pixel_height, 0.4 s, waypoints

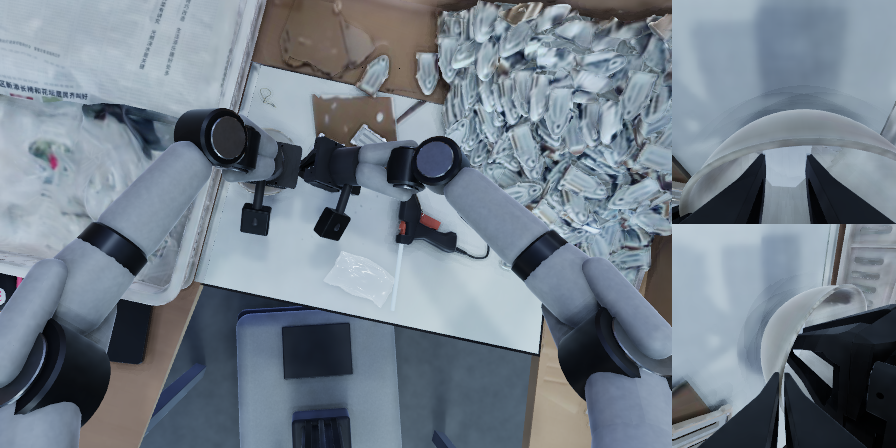R -16 709 161, -69 71 12, -70 -70 11, 3. L -67 739 169, 0 99 11, -99 -2 16, 25. Camera 769, 6 99 10, 100 -6 0

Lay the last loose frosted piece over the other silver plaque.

R301169060500500500498 L270157097502500500493
